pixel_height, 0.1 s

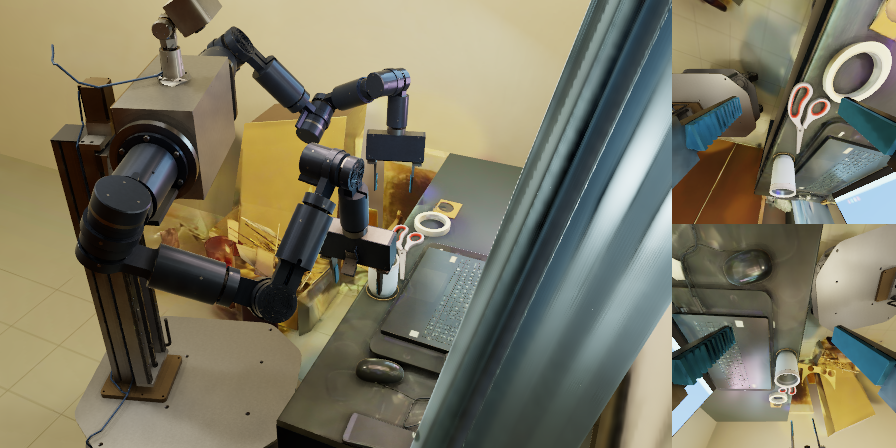R 46 931 1135, 5 99 16, -93 -1 37, 92. L 162 1003 1651, -2 99 -17, 99 0 -10, 92. Camera 1131, 0 56 83, 100 0 0

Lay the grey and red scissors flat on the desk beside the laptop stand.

R358282202500500499499 L390179146500500500499
